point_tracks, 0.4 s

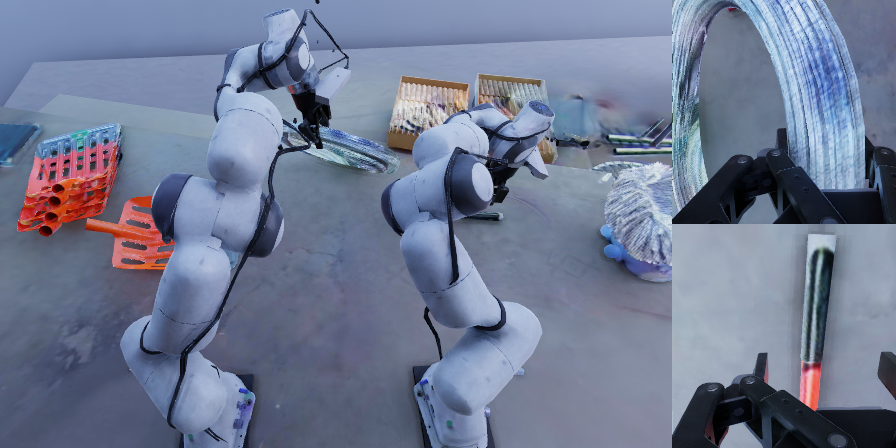R 488 -99 1223, -7 55 83, -2 83 -55, 84. L -36 -240 1072, 28 66 70, -40 74 -54, 50. Camera 1093, -2 -56 -83
0: (502.6, 168.7, 1.123)
1: (483.2, 181.1, 1.252)
2: (489.6, 206.4, 1.195)
10: (309.5, 102.3, 0.989)
11: (318.2, 147.4, 1.054)
12: (328.6, 132.1, 1.091)

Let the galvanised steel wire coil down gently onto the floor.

0: (468.1, 130.7, 1.041)
1: (450.9, 143.3, 1.171)
2: (456.6, 171.3, 1.124)
10: (310.8, 99.1, 0.986)
11: (323.4, 139.0, 1.065)
12: (327.4, 132.5, 1.080)
